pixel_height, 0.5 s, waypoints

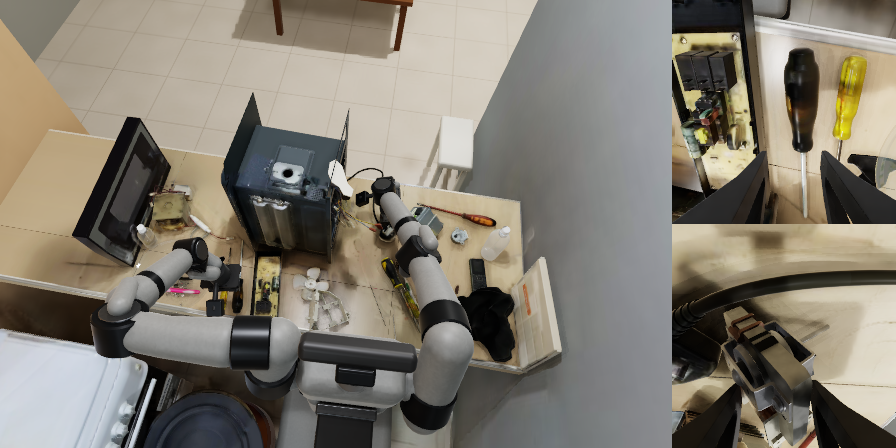R 213 1203 685, 26 97 -3, 3 2 100, 42. L -278 1126 386, 11 99 -1, -99 11 1, 31. Camera 1242, 2 89 46, 100 -2 0

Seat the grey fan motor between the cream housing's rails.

R394207064499500500458 L245284174517493484501
